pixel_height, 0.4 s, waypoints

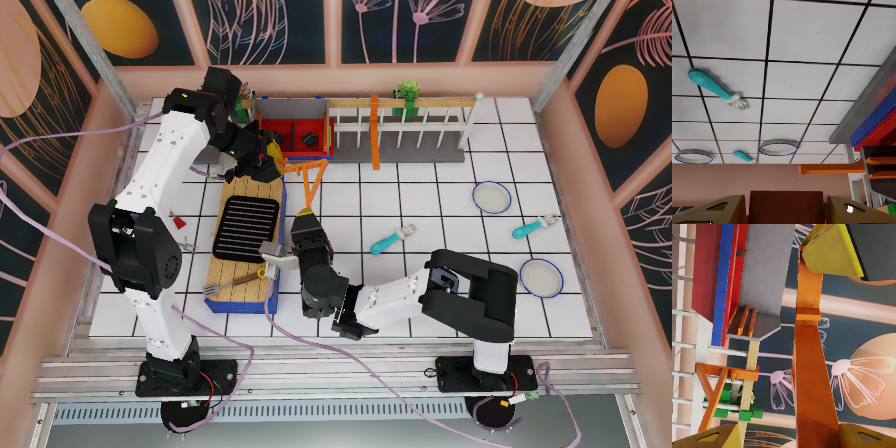R -53 743 424, -12 -3 99, -19 -98 -5, 37. L -122 729 539, 60 79 11, -12 -4 99, 26. Camera 945, 0 88 48, 100 0 0

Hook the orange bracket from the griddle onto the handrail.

R310211215500501506499 L278165216500500500487
